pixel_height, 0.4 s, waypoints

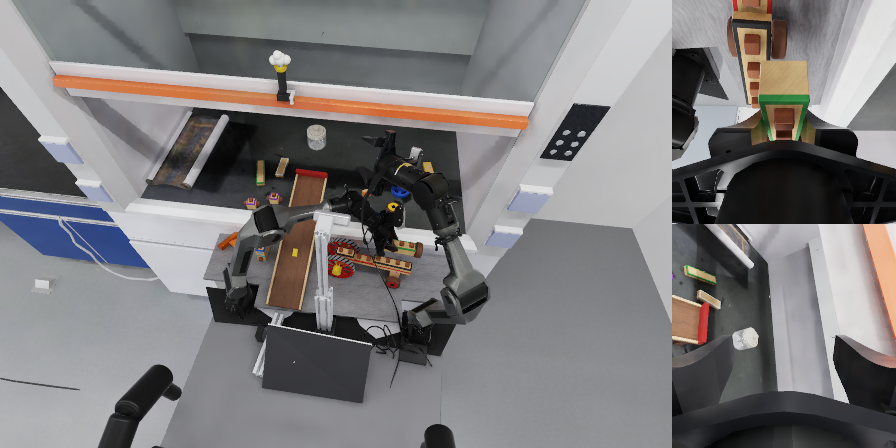R 77 665 691, -60 27 76, 15 -89 43, 74. L 192 1004 634, 59 80 -10, 15 2 99, 31. Camera 1108, 1 82 58, 100 -1 0

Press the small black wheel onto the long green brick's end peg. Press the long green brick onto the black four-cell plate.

R365154442 L393249109498510501484
